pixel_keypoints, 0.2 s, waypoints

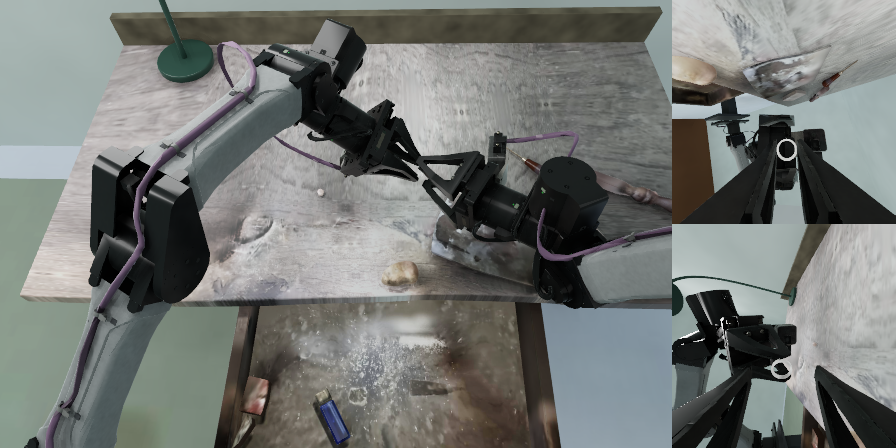R 131 -69 654, -77 -45 45, 29 38 88, 62. L 110 -80 661, 83 45 32, 39 -89 24, 20. Camera 672, -5 -50 -86

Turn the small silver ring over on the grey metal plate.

R669479502586404505592443499 L506350498580400496571431497
